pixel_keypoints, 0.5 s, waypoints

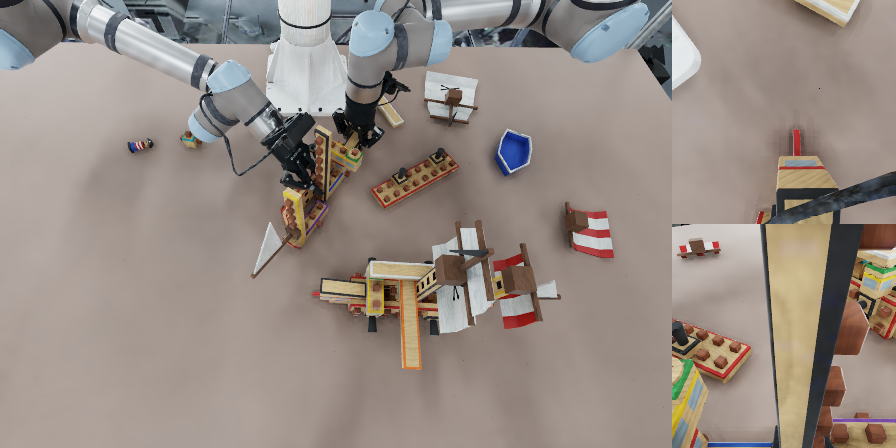R -34 -91 747, 61 65 45, -54 76 -38, 28. L 50 -209 820, -5 44 90, 84 50 -20, 32. Camera 704, 5 -42 -91

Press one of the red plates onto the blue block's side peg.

R453388501488439494485448508 L524333500522386504515381496
